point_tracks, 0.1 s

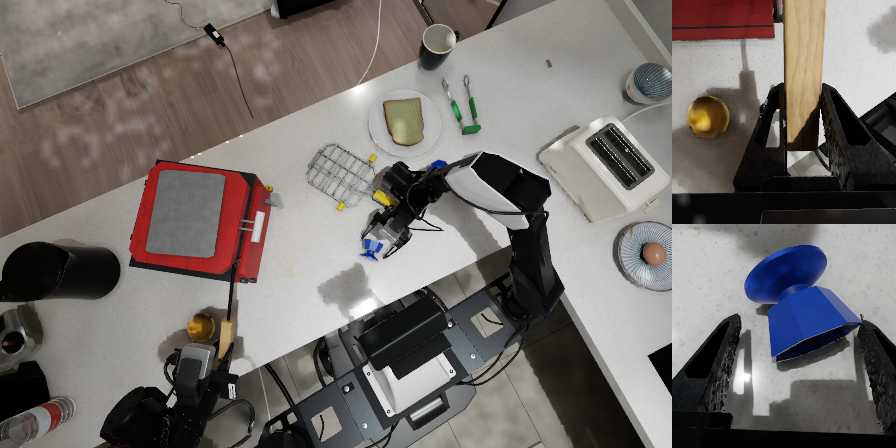R 104 53 845, -57 70 43, -74 -66 10, 68. L -203 224 594, 11 -49 87, 99 16 -4, 20. Camera 865, 0 -18 -98
0: (406.5, 211.3, 0.793)
1: (388.8, 255.9, 0.841)
2: (363.1, 233.1, 0.850)
10: (192.1, 411.7, 0.490)
11: (235.2, 348.6, 0.593)
12: (214.0, 344.9, 0.595)

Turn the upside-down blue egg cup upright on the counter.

0: (396.6, 203.9, 0.799)
1: (389.1, 250.9, 0.844)
2: (359.1, 234.2, 0.852)
10: (192.1, 411.7, 0.490)
11: (230.0, 347.7, 0.594)
12: (219.3, 345.8, 0.594)
